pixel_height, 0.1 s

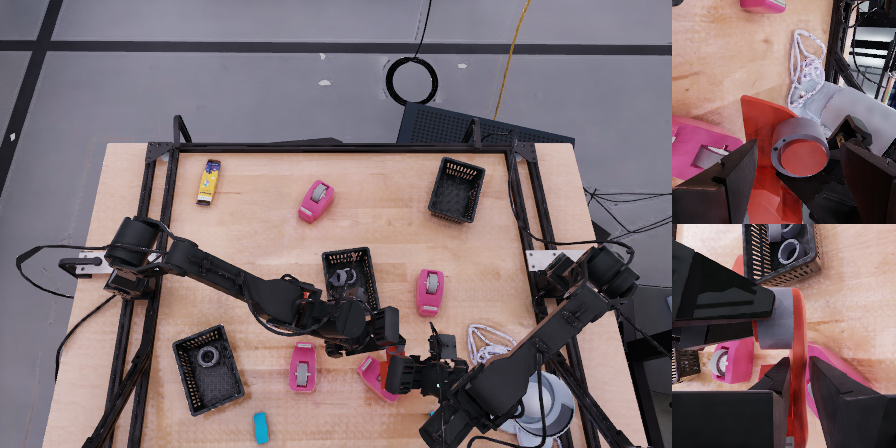R 148 935 121, -54 74 41, 82 57 6, 9. L 126 917 153, 81 58 -12, 59 -81 4, 51. Camera 1060, 2 92 40, 100 -3 0

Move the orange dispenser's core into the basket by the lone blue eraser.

R401363126500500500491 L390343144500500500496
